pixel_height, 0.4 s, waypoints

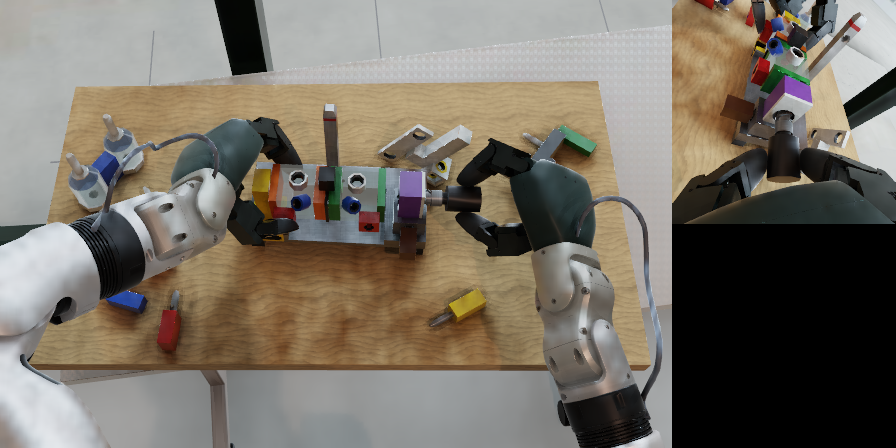R 107 641 358, -79 52 34, 4 -50 86, 23, tips -26 63 123, -24 94 121, -53 37 50. L -61 638 365, 72 70 -3, 5 -1 100, 53, tips 22 49 121, 24 111 119, 49 35 46. Camera 803, -3 89 46, 100 3 0

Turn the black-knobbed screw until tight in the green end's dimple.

R464197163415502508490t500500500i500500500 L293194166500500500455t500500500i500500500
